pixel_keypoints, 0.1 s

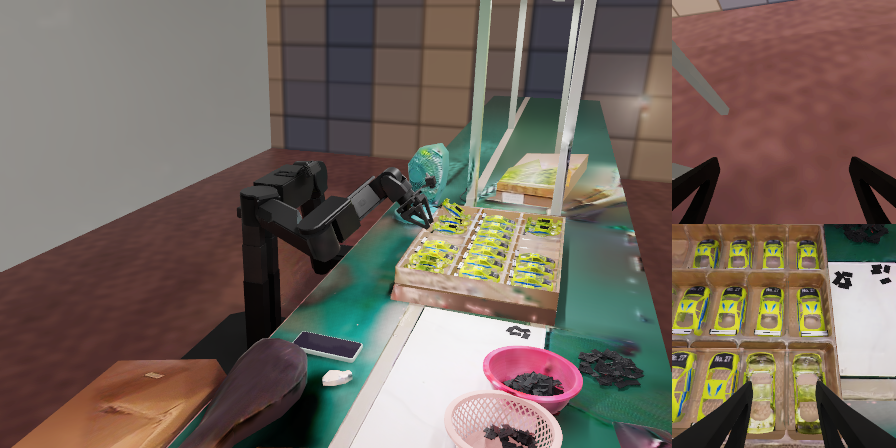R 270 -4 1742, 66 75 1, -35 32 -88, 48. L 381 267 2313, 82 58 -3, -33 44 -83, 99. Base. Camera 815, 0 -94 -34

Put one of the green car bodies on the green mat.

R565452500593491502589504498 L572575500 B509503500
